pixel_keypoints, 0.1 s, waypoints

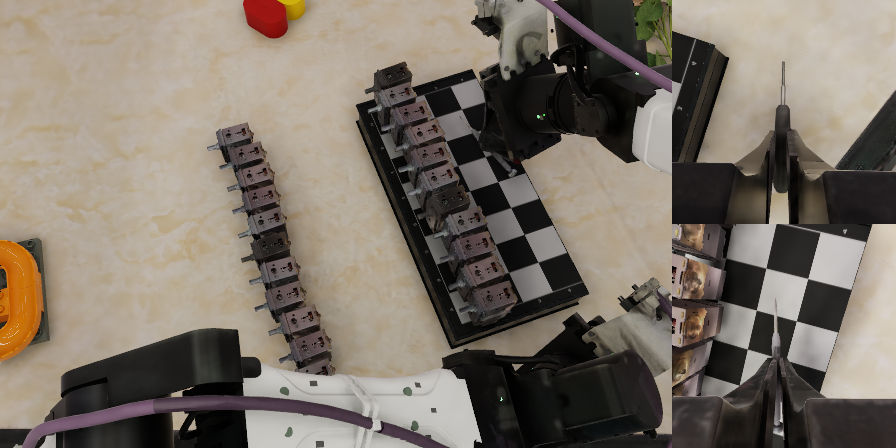R 174 -100 770, -43 -13 89, 83 -45 33, 5. L 249 149 694, 64 -17 75, 59 74 -33, 11. Camera 752, -3 -40 -92

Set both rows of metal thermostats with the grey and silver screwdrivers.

R729370500644372501658362498 L693779502747722505733699500
